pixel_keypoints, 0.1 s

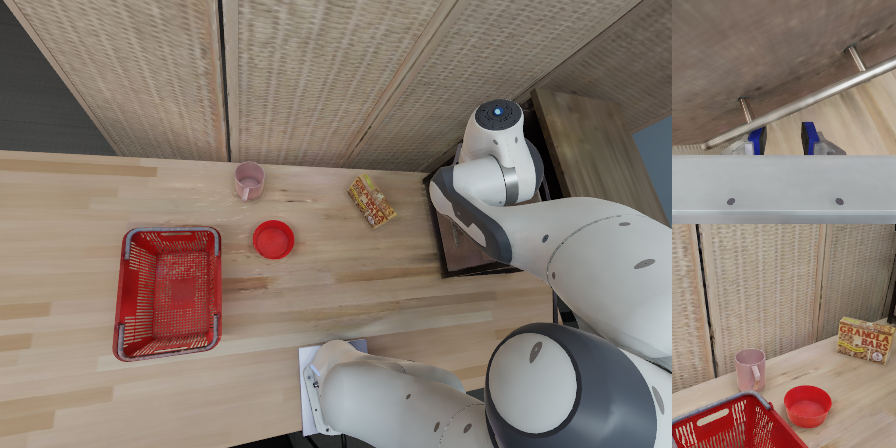R 355 -110 761, 30 24 92, -31 94 -15, 36. Camera 868, 30 -30 -91

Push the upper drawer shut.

R644407503640421503634454502
